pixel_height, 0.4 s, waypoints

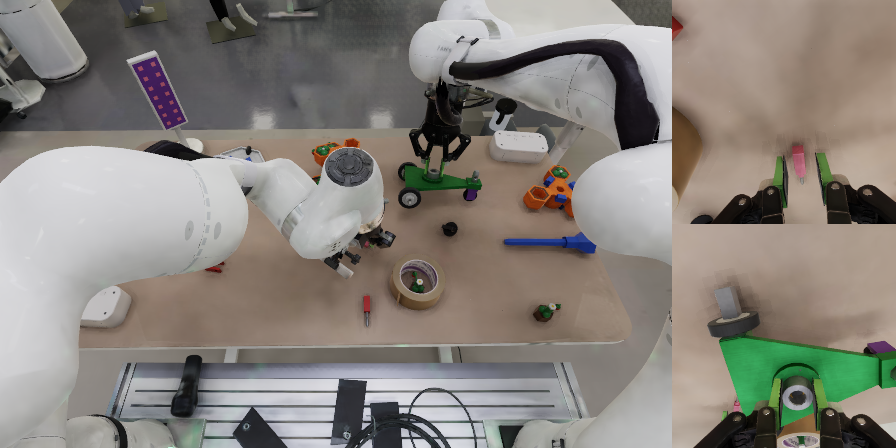R 222 630 581, -2 93 -37, 96 -9 -26, 30. L 58 697 429, 14 96 23, -85 -1 52, 30. Camera 721, -2 83 56, 100 2 0

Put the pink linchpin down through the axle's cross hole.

R434169092500500500470 L367239018500500500501
